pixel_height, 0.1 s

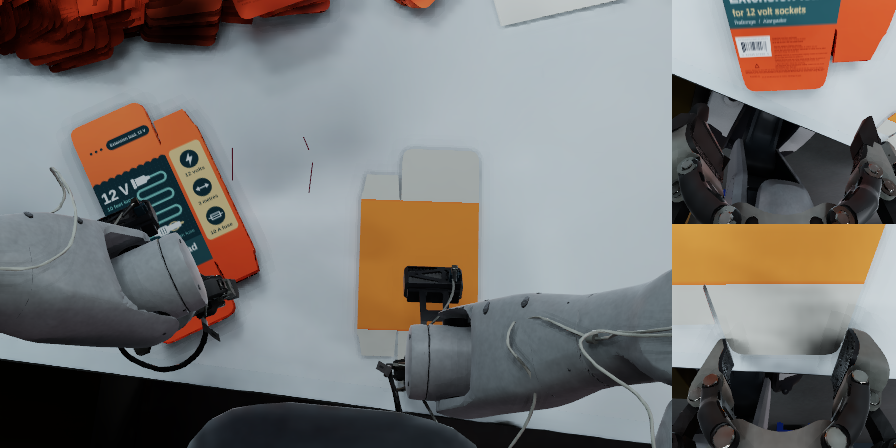R 126 1308 42, 1 100 0, 100 -1 -2, 92. L -175 1218 112, 1 100 1, 91 -1 42, 111. Camera 1316, 0 98 17, 100 0 0

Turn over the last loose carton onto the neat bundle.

R439372034502498503490 L183304121510511490501
